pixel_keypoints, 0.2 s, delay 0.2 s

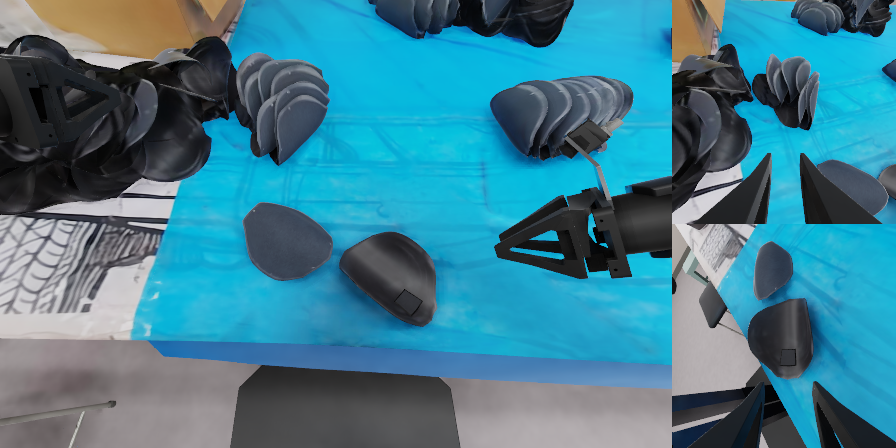R 200 23 344, -76 23 61, 55 -27 79, 38. L -250 -136 317, 37 -40 84, 93 23 -30, 22. Base. Camera 451, 0 -50 -86

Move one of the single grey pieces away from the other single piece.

R818492501669544495674517505 L118320500282312498252306502 B518499501
